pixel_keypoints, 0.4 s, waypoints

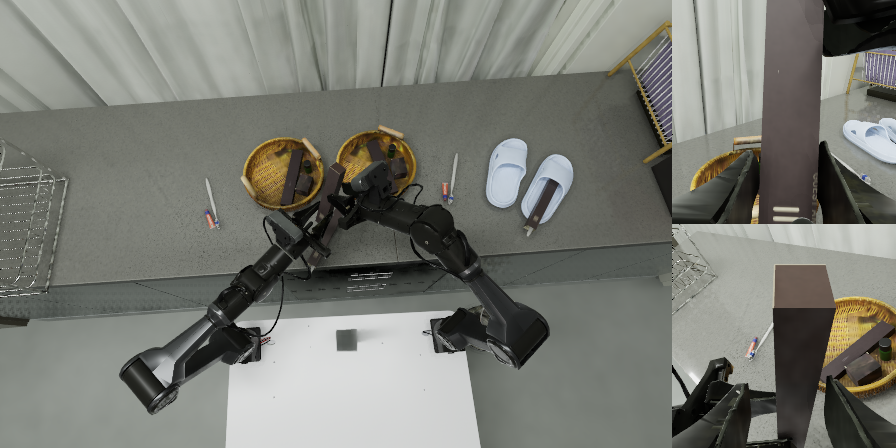R 6 -64 753, -76 -32 56, 63 -55 54, 37. L -27 -31 819, 66 -71 24, 75 61 -25, 27. Camera 1017, -3 -33 -94

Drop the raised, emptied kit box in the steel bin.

R544474515489456516505438510 L452537500495488501482471499
